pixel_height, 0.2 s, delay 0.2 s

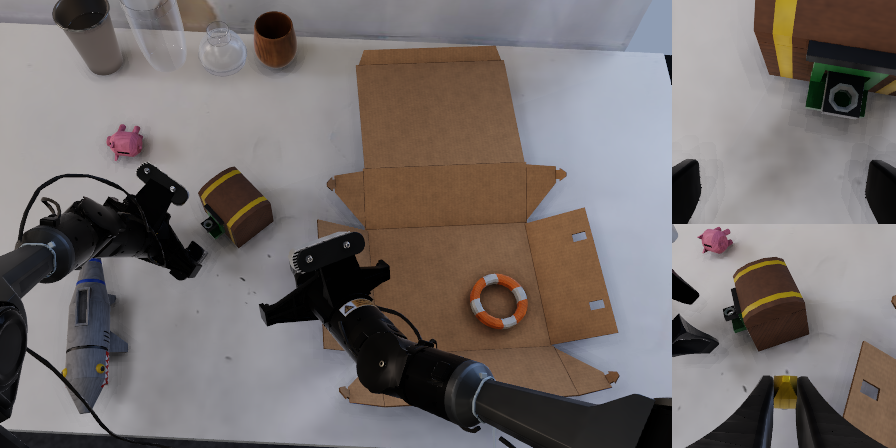R -31 719 294, -45 55 71, 89 19 42, 11. L -224 824 379, 23 89 38, 79 6 -61, 89. Camera 857, 2 90 44, 100 -2 0

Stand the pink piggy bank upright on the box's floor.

R266244134489488512489 L153206062515483509501
